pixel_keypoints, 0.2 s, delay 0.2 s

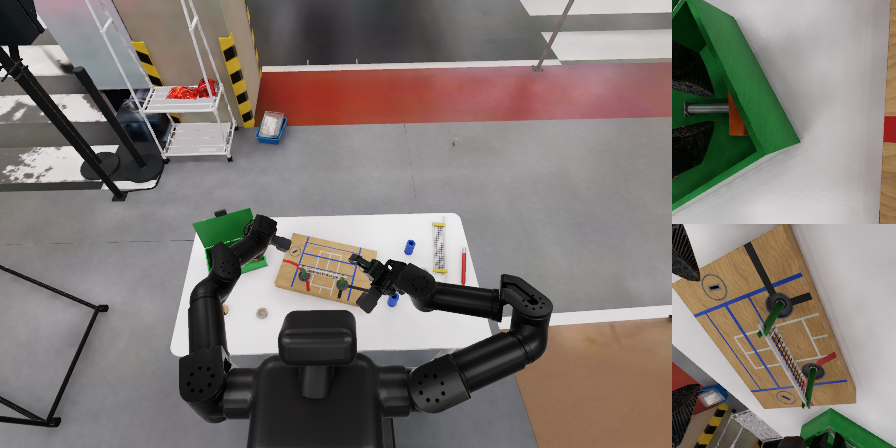R 83 160 1236, -36 2 93, -71 -65 -26, 91. L -367 124 1475, -39 44 81, -20 82 -54, 25. Camera 1327, -1 -55 -84

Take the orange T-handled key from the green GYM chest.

R531570500524572501501557491 L419528502413548506414541497
